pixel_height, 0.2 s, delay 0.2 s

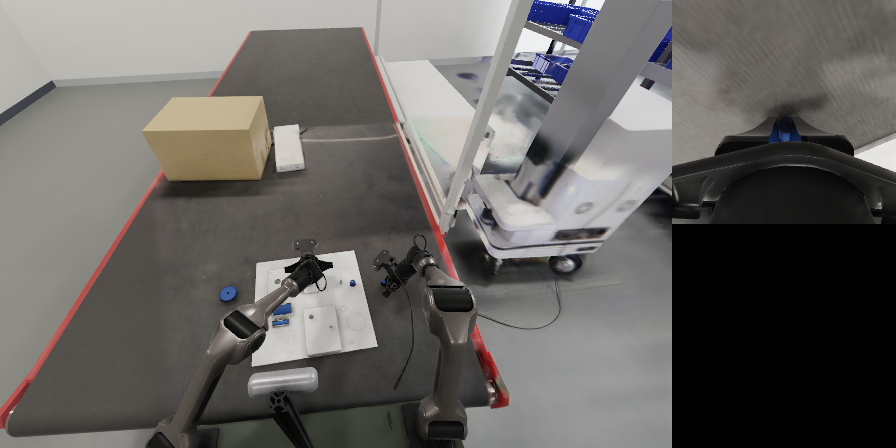R 168 906 573, -24 96 15, -54 0 -84, 10. L -119 878 639, -13 75 65, -99 -5 -14, 16. Camera 925, -1 72 69, 100 2 0

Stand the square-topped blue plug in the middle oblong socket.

R389284019500500500490 L308268038498500499484
